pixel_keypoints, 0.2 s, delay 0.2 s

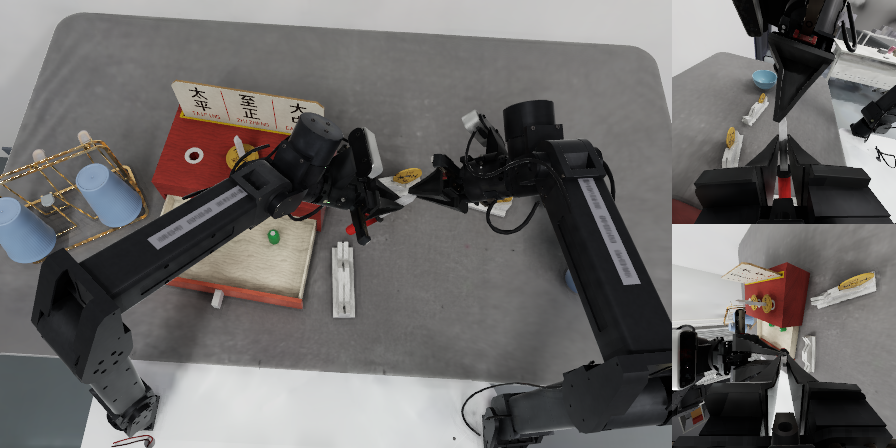R 125 -48 729, -76 9 64, 63 32 71, 9. L 90 -33 741, 85 16 51, 15 84 -52, 10. Camera 876, 2 -38 -92

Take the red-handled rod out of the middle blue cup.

R656434500572445491588461508 L492446501559476506555460499
